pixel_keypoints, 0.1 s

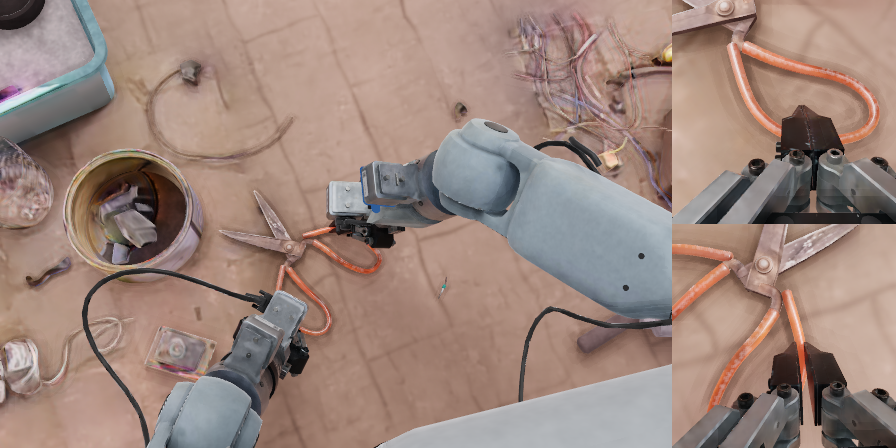R -2 6 1223, -51 21 84, -6 -98 21, 6. L -50 114 1202, 26 -30 92, 89 45 -10, 0. Camera 1209, 0 -21 -98

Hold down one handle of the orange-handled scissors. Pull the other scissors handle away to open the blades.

R550476501500518501500495500 L422694499460640499446629499
